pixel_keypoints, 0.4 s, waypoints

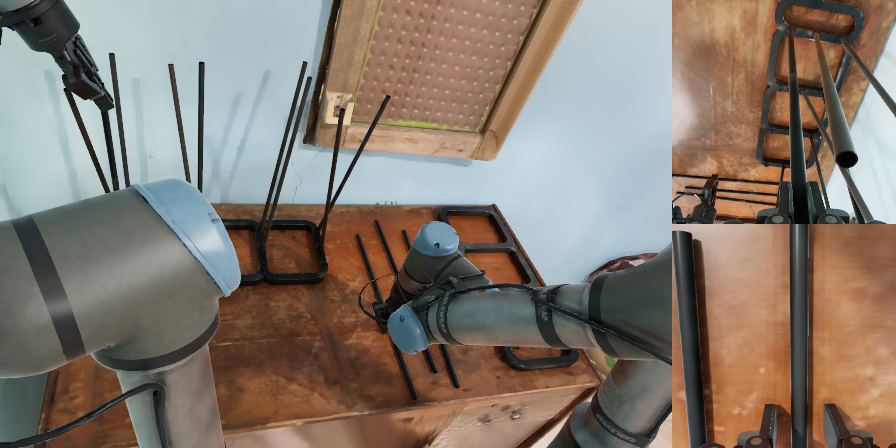R 127 235 1113, -20 69 69, -95 2 -30, 34. L -367 -195 770, 21 58 79, -35 -71 61, 12. Camera 920, 20 -69 -69

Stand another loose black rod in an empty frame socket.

R571607500565652499545655501 L220219503269314498269324507
